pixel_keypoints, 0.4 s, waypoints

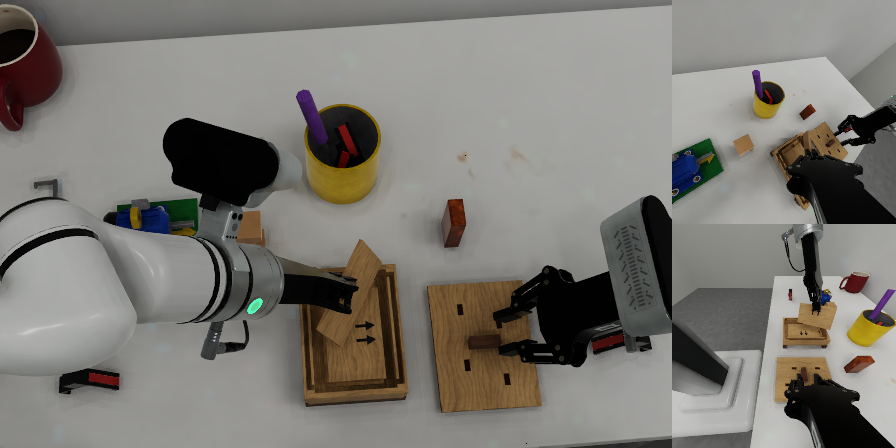R 165 100 770, -64 34 69, -6 -92 39, 26. L 5 54 729, 49 9 87, 83 27 -50, 4. Camera 795, 0 -39 -92

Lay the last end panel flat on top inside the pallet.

R787607500678700499671622501 L412668517510631506493638505
